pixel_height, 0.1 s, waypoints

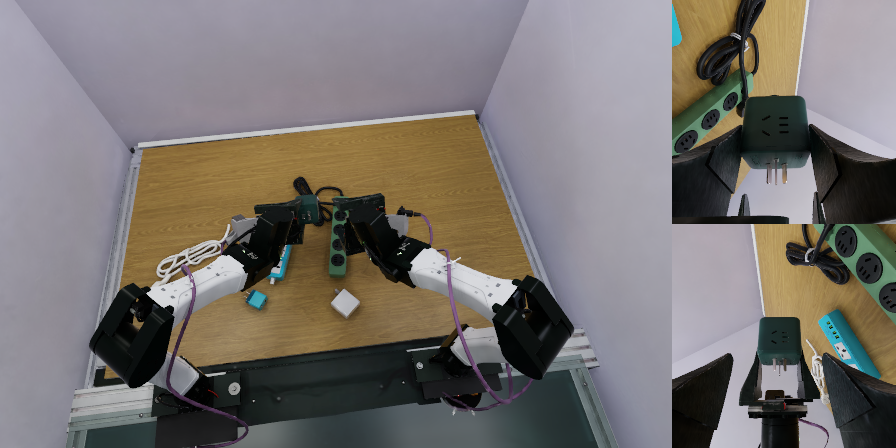R -7 816 468, -28 51 81, 8 85 -51, 83. L -116 845 496, 6 51 86, -6 -86 51, 57. Camera 998, -2 88 48, 100 2 0

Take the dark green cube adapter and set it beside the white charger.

R340215177501502501500 L297212153500500499458
